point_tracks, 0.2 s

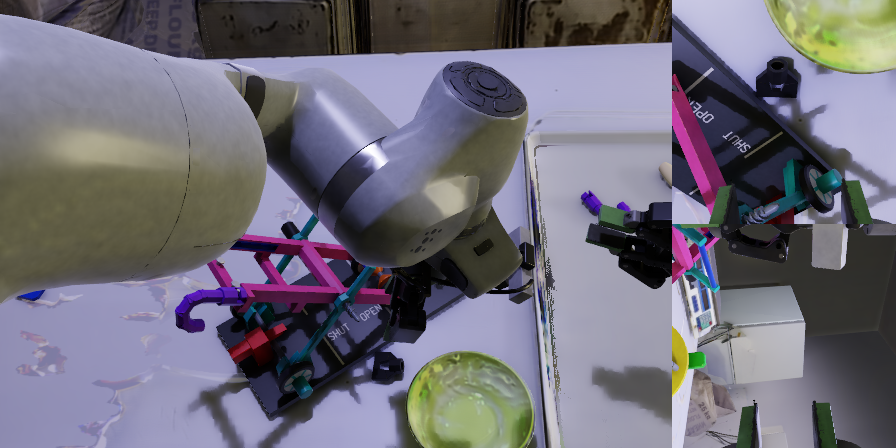R 299 4 759, -95 -27 14, 5 -59 -81, 29. L 70 101 785, -12 60 79, -9 79 -61, 55. Camera 846, -9 -62 -78
0: (715.4, 257.5, 0.742)
1: (596.4, 240.4, 0.779)
2: (612.5, 214.3, 0.740)
10: (419.2, 253.0, 0.689)
11: (395.3, 340.8, 0.762)
12: (397.7, 284.2, 0.807)

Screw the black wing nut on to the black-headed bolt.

0: (715.5, 257.6, 0.742)
1: (596.5, 240.5, 0.780)
2: (612.7, 214.4, 0.740)
10: (428.3, 273.2, 0.727)
11: (402.7, 353.8, 0.800)
12: (411.0, 300.4, 0.845)
